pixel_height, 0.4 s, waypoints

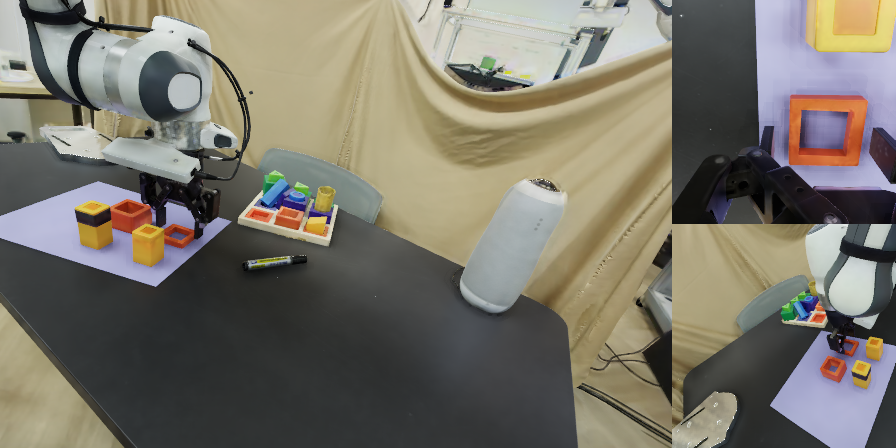R -222 350 562, 1 100 1, -98 1 18, 73. Camera 372, 10 43 90, 97 -23 0

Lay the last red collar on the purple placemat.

R256196083499491501460
